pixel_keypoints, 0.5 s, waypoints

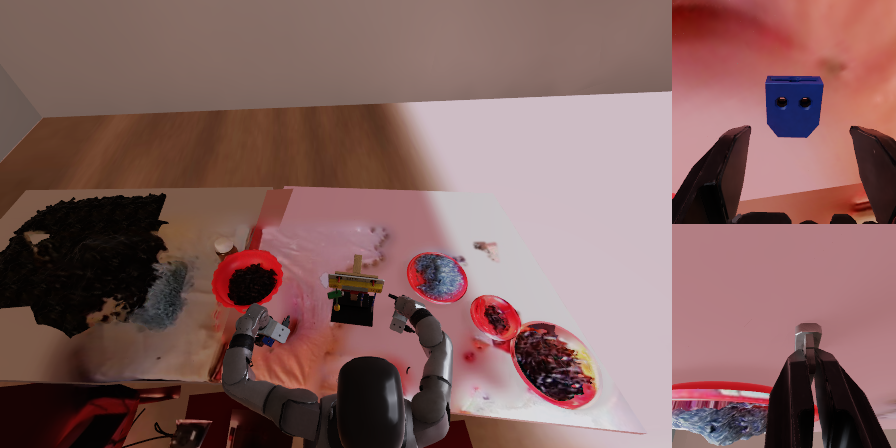R 247 295 1141, 19 22 96, -91 -33 25, 4. L -232 370 1035, -2 65 76, -41 69 -60, 57. Camera 1077, 1 -65 -76

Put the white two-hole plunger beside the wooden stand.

R569622477570621480567618478 L425645500423685497438649503
